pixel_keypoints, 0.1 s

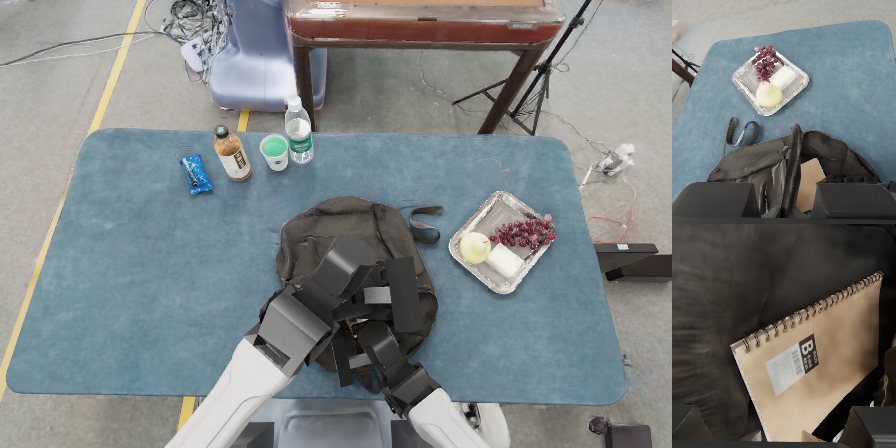R 120 215 814, -16 -24 96, -17 -95 -27, 35. L 74 110 619, 71 0 70, 11 99 -12, 8. Camera 878, 0 -38 -92

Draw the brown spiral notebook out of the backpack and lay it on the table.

R571691526556664522553636527 L492609500544605500542584499
